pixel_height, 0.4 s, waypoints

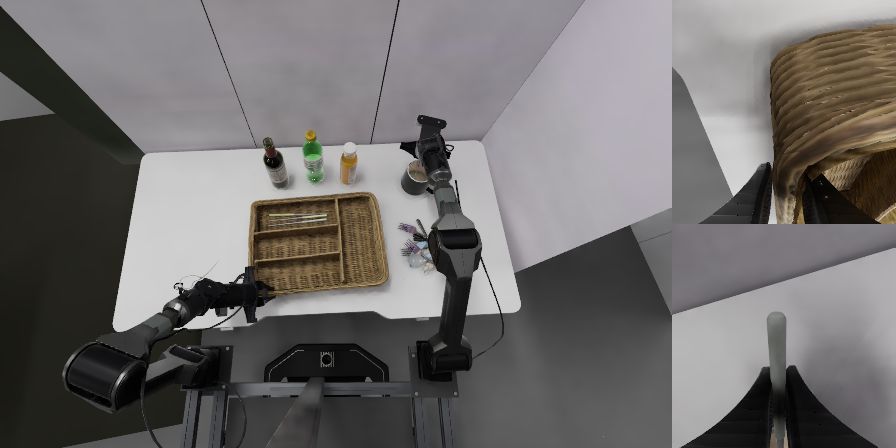R 275 897 577, 15 84 53, 97 -1 -26, 6. L -182 944 142, 52 84 16, -9 -13 99, 17. Camera 1012, 1 94 35, 100 -1 0

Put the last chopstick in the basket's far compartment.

R424130227532510460494 L269293068500500500491
